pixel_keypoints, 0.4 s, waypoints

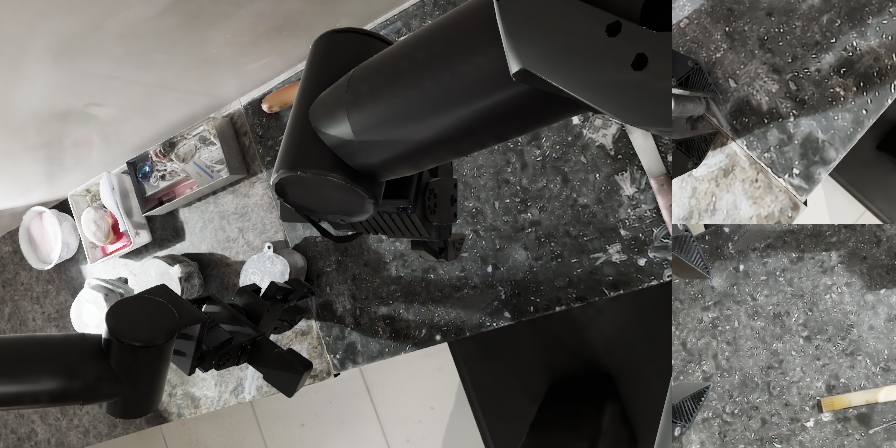R 144 -34 724, 46 -7 88, 0 -100 -8, 89. L -53 122 968, 47 -7 88, -41 87 29, 31. Camera 851, -46 7 -89

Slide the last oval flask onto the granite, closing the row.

R588462499620526500621389500 L409634513445627513460596512
